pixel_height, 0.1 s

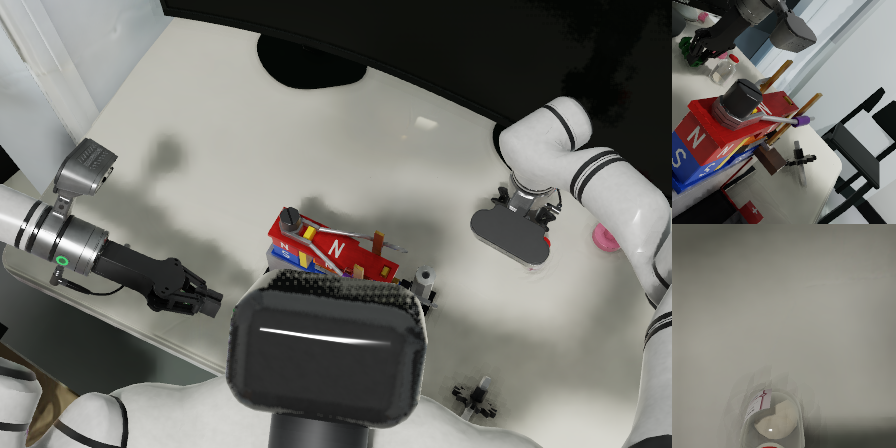R 272 956 454, 14 98 15, -82 3 57, 19. L -146 792 269, 88 37 -29, 3 -66 -75, 12. Camera 981, 0 91 42, 100 0 0

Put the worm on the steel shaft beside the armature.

R523215055499495500481 L211303189500500500501
